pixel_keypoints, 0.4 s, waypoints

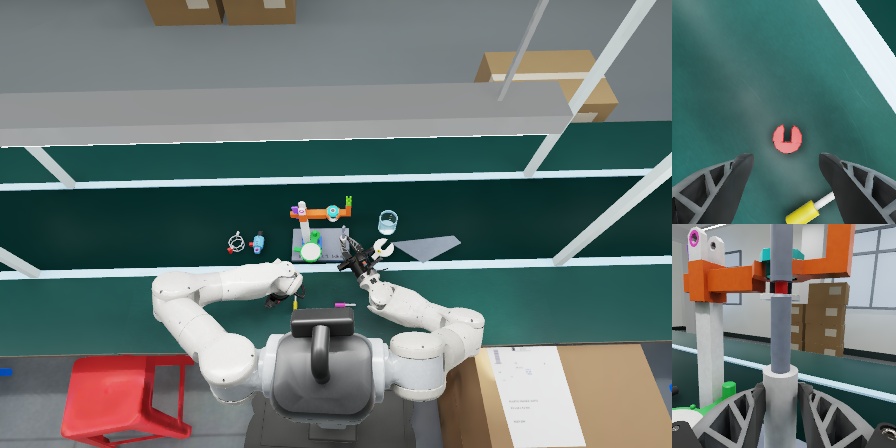R 28 60 1404, -50 -77 40, 87 -45 21, 22. L -209 261 1389, -20 37 91, 52 -74 42, 48. Camera 1395, -1 -50 -86

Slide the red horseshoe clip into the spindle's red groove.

R525564500506527502509523498 L445598510449595510436622507
